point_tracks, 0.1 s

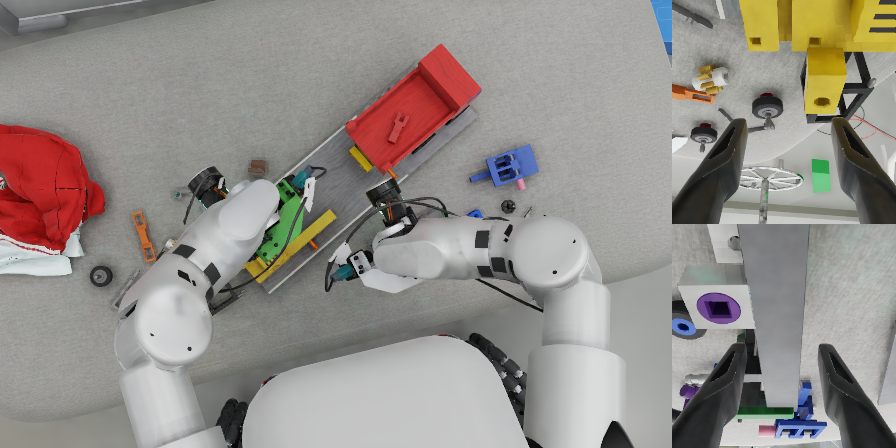R 105 7 984, 21 -16 96, -46 -88 -5, 32. L -134 29 936, -30 32 90, 65 75 -5, 38. Camera 1023, 1 -9 -100
0: (401.2, 245.3, 0.869)
1: (420.8, 245.5, 0.986)
2: (403.4, 212.0, 0.983)
10: (251.2, 215.6, 0.828)
11: (248.0, 262.6, 0.935)
12: (219.6, 229.3, 0.938)

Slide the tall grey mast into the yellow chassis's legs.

0: (401.1, 245.9, 0.870)
1: (420.6, 245.7, 0.987)
2: (403.1, 212.3, 0.985)
10: (251.1, 215.7, 0.828)
11: (247.9, 262.6, 0.935)
12: (219.5, 229.4, 0.938)
